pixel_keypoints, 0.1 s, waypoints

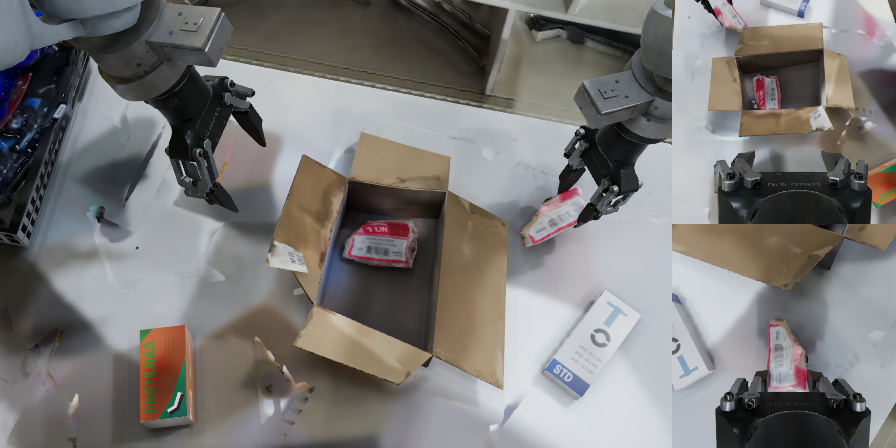R 280 -19 1036, -17 51 85, -34 -84 43, 42. L -89 -50 890, 35 47 81, -32 87 -37, 78. Camera 990, 0 -39 -92

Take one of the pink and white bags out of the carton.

R771402522743529515713444524 L355328500397487501428371499
